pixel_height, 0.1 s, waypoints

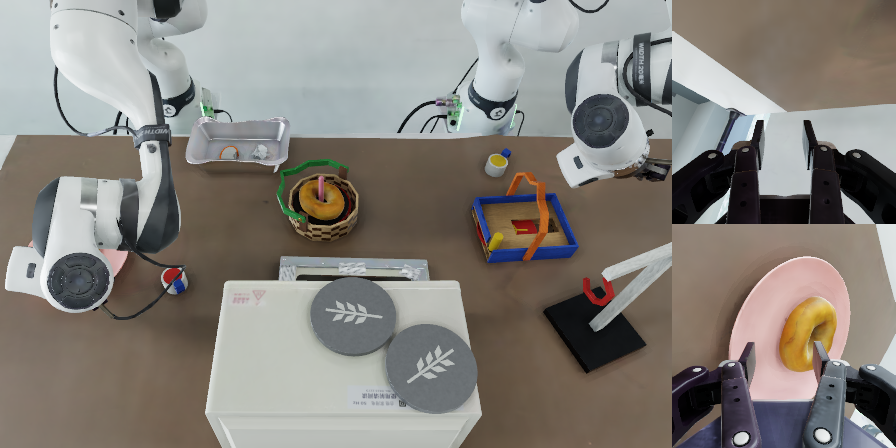R -446 820 489, -43 76 48, -54 -65 54, 49. L 574 710 662, 59 70 39, -73 26 63, 34. Camera 887, 2 80 59, 100 -3 0

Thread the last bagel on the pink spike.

R089245065488455486505 L631171178500500500499
